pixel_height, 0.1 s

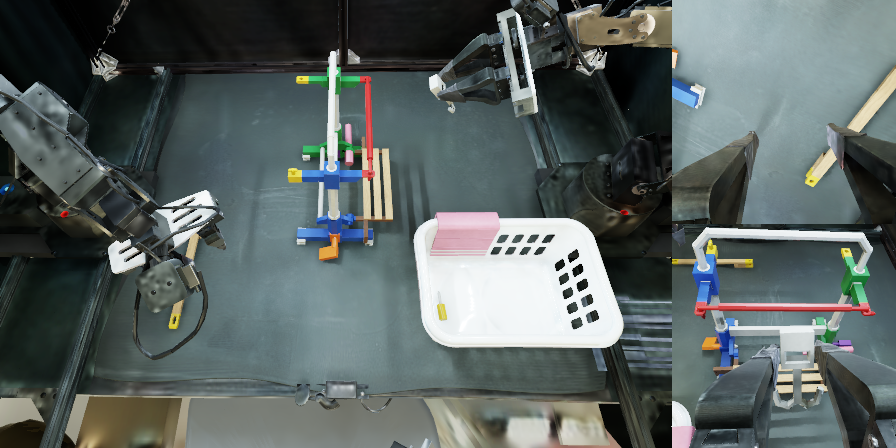R 143 396 446, -90 42 7, 4 -9 100, 22. L -208 541 260, 24 97 7, -87 25 -42, 46. Camera 674, -2 87 50, 100 2 0

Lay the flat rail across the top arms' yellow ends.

R450075301493504513478 L188260114504519512499
